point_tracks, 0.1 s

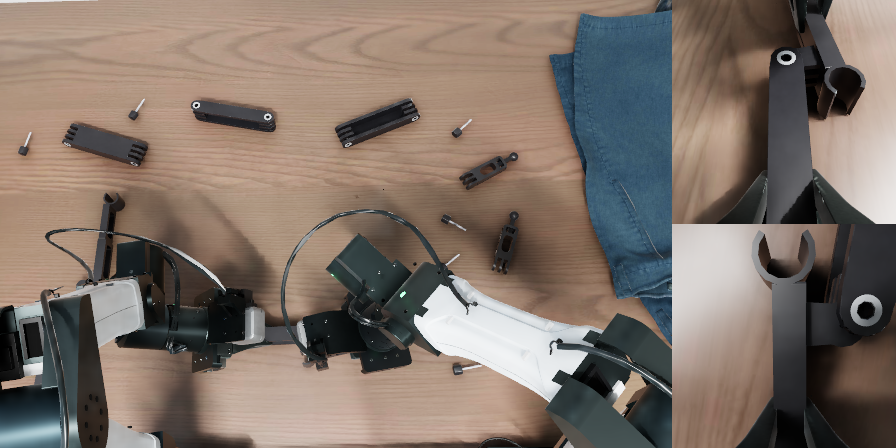R 27 163 877, -31 39 86, -22 -92 34, 11. L -100 152 884, 82 17 55, 4 94 -35, 19. Camera 907, -2 -34 -94
0: (389.6, 320.8, 0.773)
1: (358.1, 355.3, 0.872)
2: (353.0, 333.2, 0.882)
10: (179.0, 328.4, 0.819)
11: (262.6, 349.8, 0.878)
12: (262.6, 321.2, 0.891)

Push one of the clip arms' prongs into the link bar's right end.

0: (384.6, 316.3, 0.770)
1: (352.0, 346.4, 0.871)
2: (348.6, 332.0, 0.877)
10: (178.9, 328.2, 0.819)
11: (262.5, 346.7, 0.879)
12: (262.4, 323.8, 0.890)
